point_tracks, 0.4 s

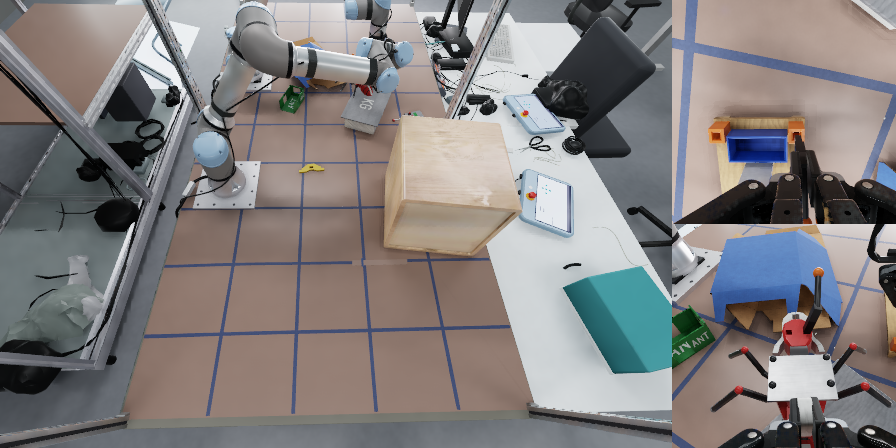R 120 -657 1277, -39 -19 90, 88 -38 30, 11. L 189 -811 1474, -3 44 90, -97 20 -13, 8. Camera 993, 2 -49 -87
0: (376.6, 69.3, 1.169)
1: (359.8, 78.0, 1.272)
2: (365.7, 76.4, 1.281)
10: (376.0, 43.7, 1.366)
11: (369.9, 67.4, 1.472)
12: (375.1, 66.8, 1.475)

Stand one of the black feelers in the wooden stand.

0: (376.6, 69.3, 1.169)
1: (360.8, 77.7, 1.274)
2: (364.6, 76.7, 1.280)
10: (376.0, 44.3, 1.372)
11: (370.6, 67.8, 1.478)
12: (374.4, 67.3, 1.481)
